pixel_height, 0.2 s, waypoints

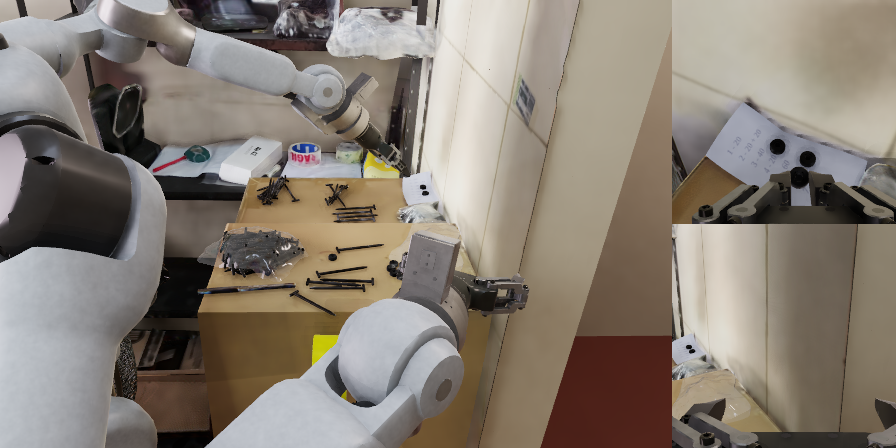R 180 398 613, 45 24 86, 89 1 -46, 102. L 158 524 1179, 64 70 32, 46 -1 -89, 14. Camera 595, 0 49 87, 100 -1 0

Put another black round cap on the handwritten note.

L405171061501497500486
